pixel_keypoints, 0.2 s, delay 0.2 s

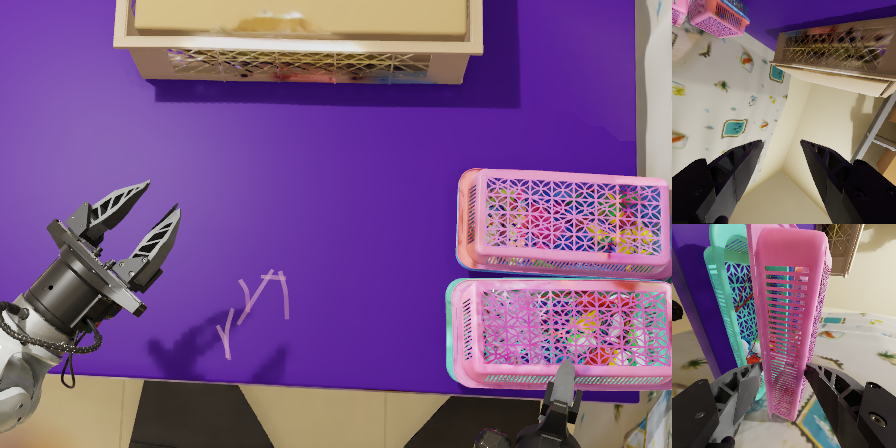R 274 186 1221, 32 -71 63, 0 -67 -75, 51. L -191 -22 1094, 67 -74 10, -70 -57 42, 45. Camera 1343, 0 -21 -98

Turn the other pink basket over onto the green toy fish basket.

R710859504726754499734715508 L242596500300442501342498499
